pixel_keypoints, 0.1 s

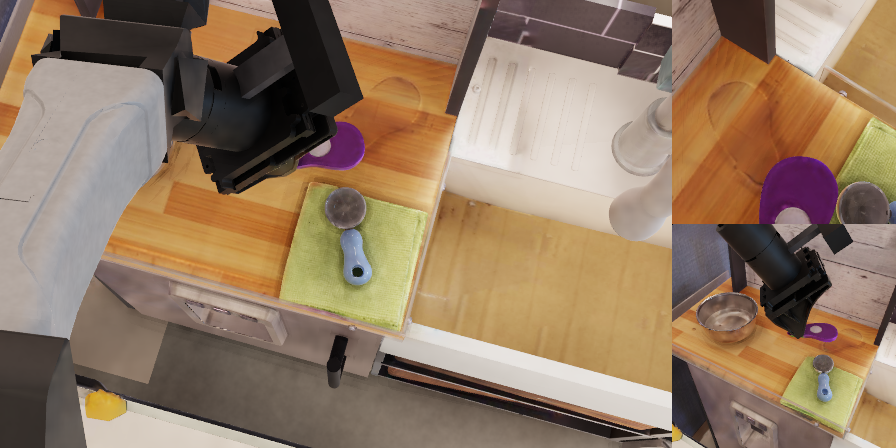R -47 -56 739, 58 5 81, 31 91 -27, 23. Camera 769, 0 -25 -97

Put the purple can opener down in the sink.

R331361498437372494444405502
